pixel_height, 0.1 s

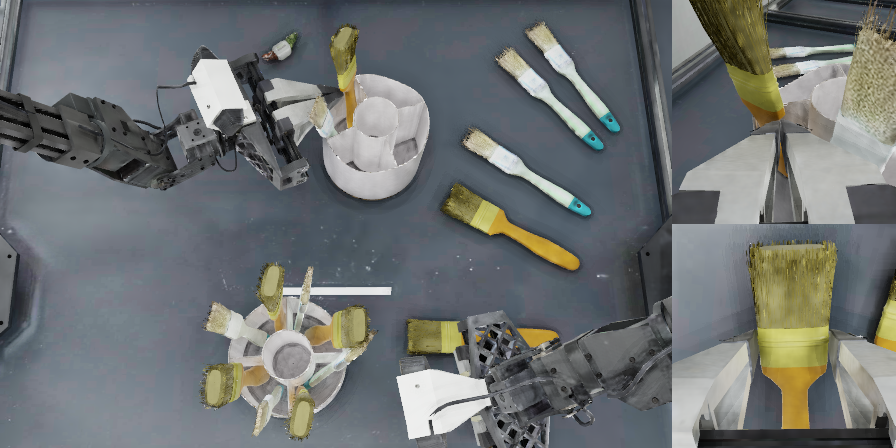R 153 787 28, -15 99 -5, -21 1 98, 37. L -10 712 352, 90 12 42, 42 -1 -91, 0. Camera 822, 0 96 28, 100 0 0

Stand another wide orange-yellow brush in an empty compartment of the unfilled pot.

R481366079492507518463 L318116084497501509500
